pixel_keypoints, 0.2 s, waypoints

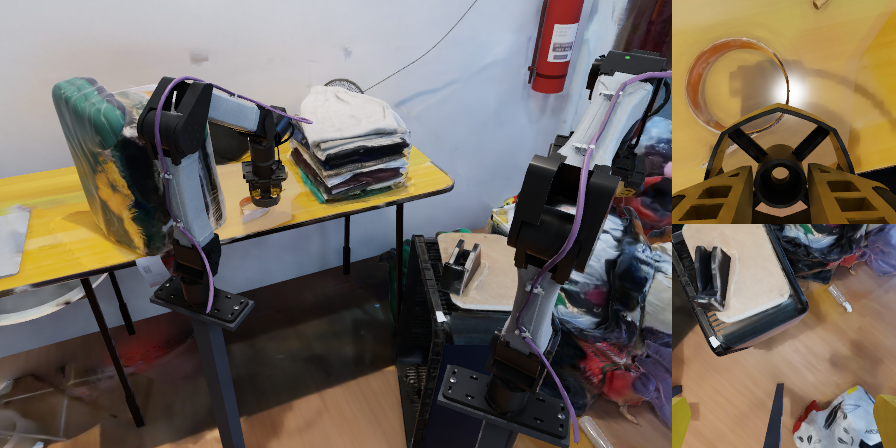R 437 -72 839, 17 50 85, 91 25 -33, 93. L -180 -82 1229, -8 56 82, 98 -11 16, 25. Camera 721, 0 -82 -57

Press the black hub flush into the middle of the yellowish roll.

L428394524433442519425441523
